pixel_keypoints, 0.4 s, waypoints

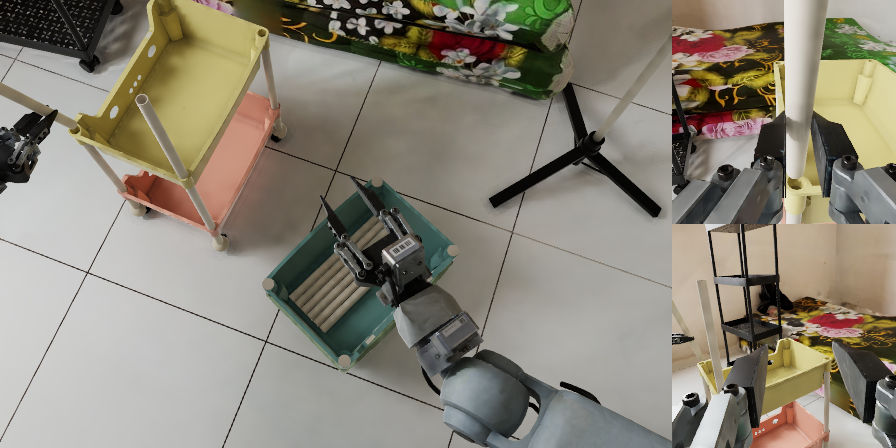R 5 -38 810, -55 -79 27, 84 -52 18, 44. L -432 -167 982, 47 -76 45, 88 44 -18, 15. Camera 1334, 0 -33 -94

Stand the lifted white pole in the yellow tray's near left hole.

R559572500481475500527434501 L164428514224346514213339511
